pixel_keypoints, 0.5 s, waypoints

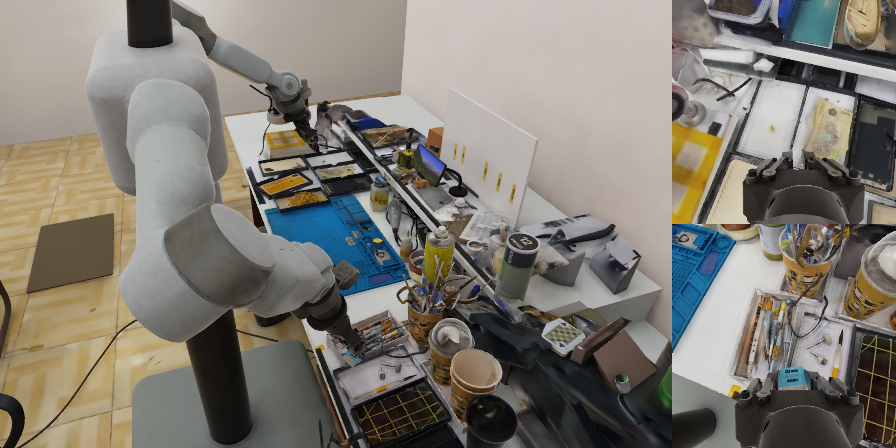R 41 265 1014, 30 61 73, 65 43 -62, 37. L -67 -256 1727, 35 61 71, 57 46 -68, 15. Camera 852, -1 -82 -57

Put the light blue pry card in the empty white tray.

R508678488518705485532726491 L468355500485396498477389502
